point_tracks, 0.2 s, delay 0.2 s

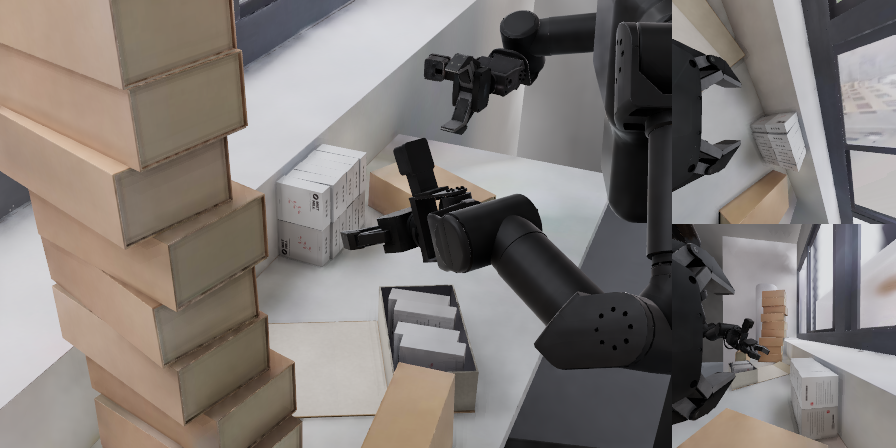R 196 -216 1564, -59 41 -70, 0 86 50, 106. L 46 13 1370, -61 6 79, 75 -25 61, 81. Camera 850, 0 -86 -50
0: (477.3, 83.6, 1.648)
1: (447.7, 69.7, 1.532)
2: (443.0, 135.6, 1.596)
10: (417.8, 227.8, 1.276)
11: (388.4, 224.5, 1.401)
12: (341.3, 240.9, 1.340)

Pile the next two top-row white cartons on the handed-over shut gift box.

0: (477.3, 83.7, 1.648)
1: (447.7, 69.8, 1.532)
2: (443.1, 135.8, 1.596)
10: (415.4, 198.2, 1.409)
11: (370.5, 191.5, 1.518)
12: (340.3, 214.1, 1.447)
